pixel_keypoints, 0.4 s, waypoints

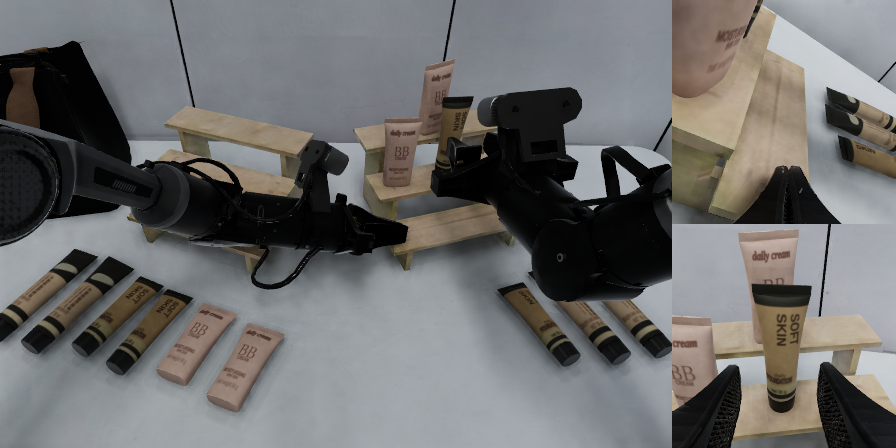R 151 -86 510, -20 -53 82, 98 -13 15, 40. L 73 10 560, 94 8 34, 31 21 -93, 0. Camera 439, 1 -74 -68

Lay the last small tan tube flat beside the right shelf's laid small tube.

R670433606593369585643362586 L465509509561525513554519513
